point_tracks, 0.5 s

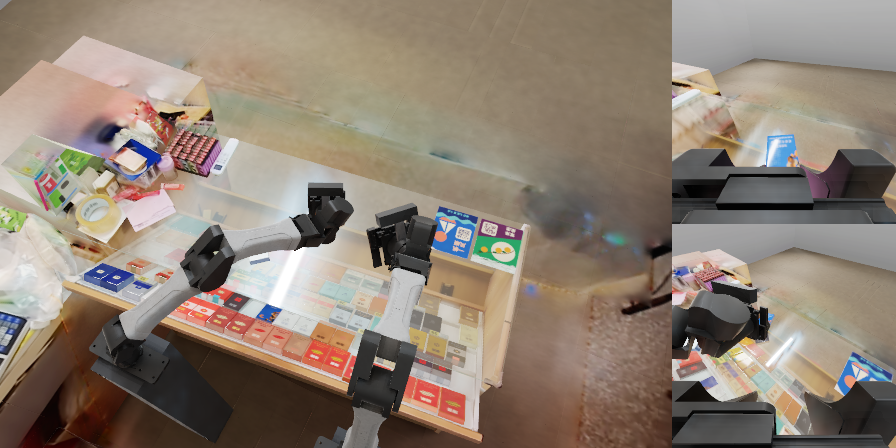R 129 59 1235, -28 -34 90, 94 -29 18, 72. L -25 -50 1429, 2 -60 80, 100 2 -1, 49. Camera 1223, 0 -52 -86
0: (407.0, 267.7, 1.128)
1: (370.4, 252.9, 1.227)
2: (404.1, 242.0, 1.244)
10: (325.9, 232.0, 1.333)
11: (339.3, 206.9, 1.429)
12: (315.6, 206.6, 1.430)

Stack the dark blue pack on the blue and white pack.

0: (406.9, 267.8, 1.128)
1: (370.4, 253.0, 1.227)
2: (404.0, 242.1, 1.244)
10: (317.4, 212.9, 1.281)
11: (333.9, 186.0, 1.369)
12: (311.5, 186.2, 1.376)
